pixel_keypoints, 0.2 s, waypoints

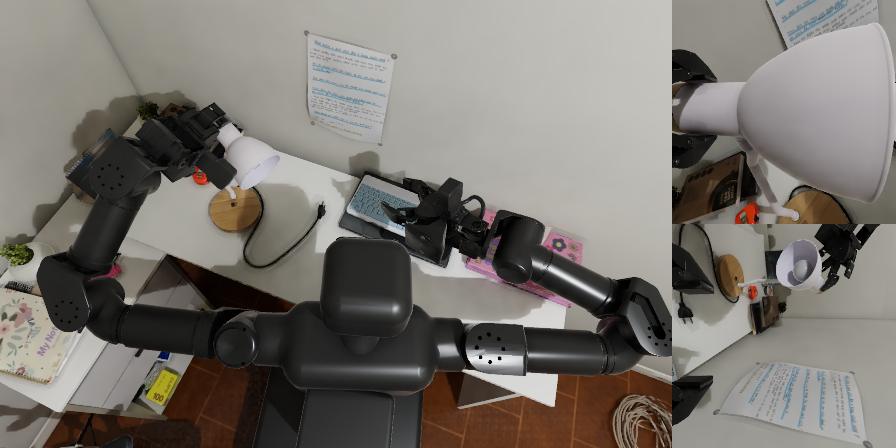R 136 -73 946, -72 -49 48, 67 -67 32, 77. L -274 -230 942, 24 -36 90, -66 62 42, 49. Camera 1064, 1 -47 -88

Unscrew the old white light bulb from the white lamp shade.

R570485524517467507539430508 L367363499386361494397337503
